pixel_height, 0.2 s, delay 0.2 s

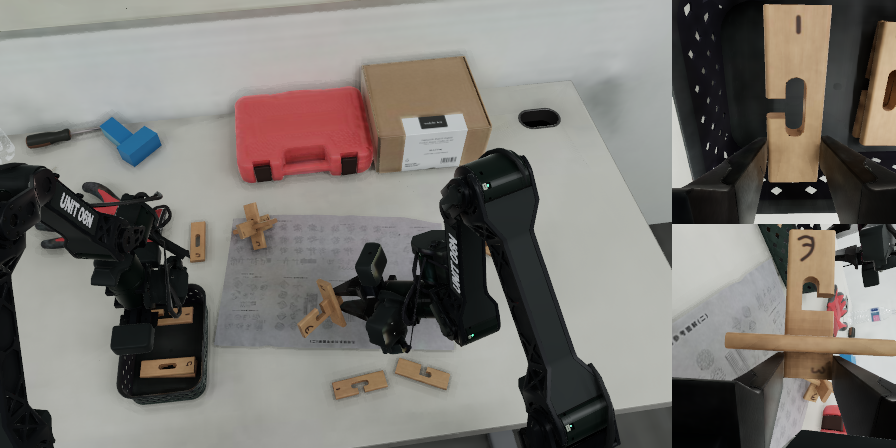R 8 828 420, -90 38 20, -29 -88 38, 29. L -318 881 413, 0 100 0, 10 0 -99, 28. Camera 949, 0 83 56, 100 0 0

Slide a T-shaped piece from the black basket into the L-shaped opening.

R341298121500500500471 L175296126496519496472
